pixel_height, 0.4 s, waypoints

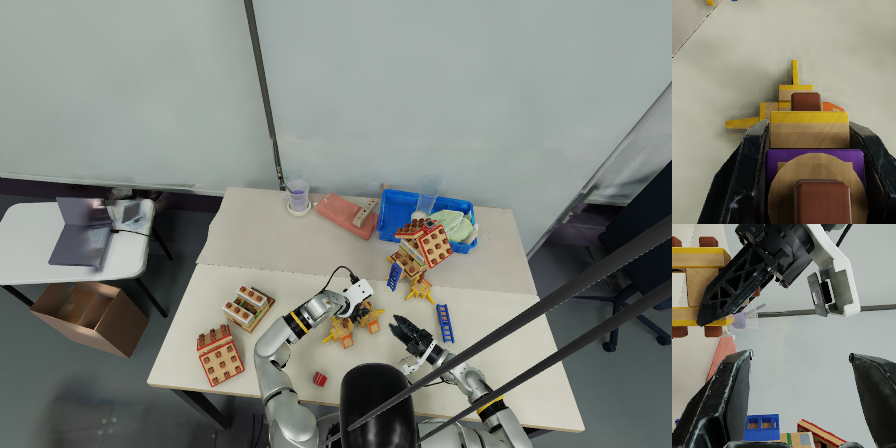R 179 831 383, -75 -6 66, 4 -100 -4, 49. L 109 897 463, 62 70 35, 48 0 -87, 31. Camera 1016, 2 75 66, 100 -3 0

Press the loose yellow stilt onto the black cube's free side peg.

R395323184500500500499 L364308114499500501469
